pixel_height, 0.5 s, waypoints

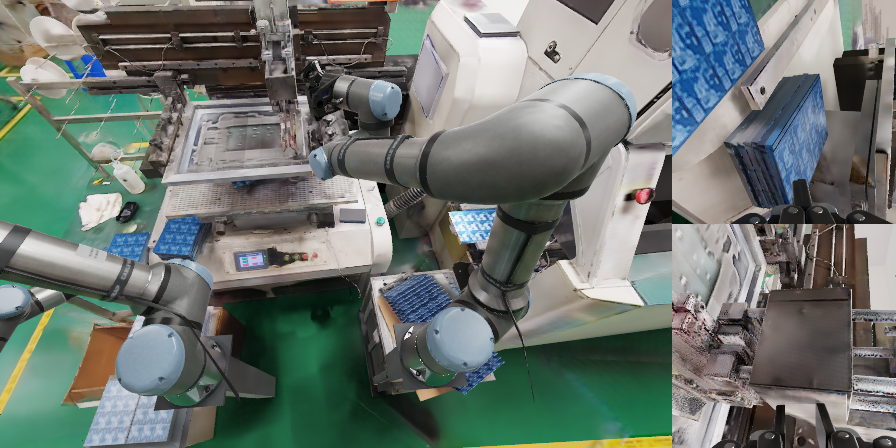R -89 416 762, -68 26 68, -18 -97 18, 24. L -708 839 397, 46 44 77, 22 -90 38, 0. Camera 998, 2 83 56, 100 -2 0

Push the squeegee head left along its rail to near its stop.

R290084582500499500501 L122262159
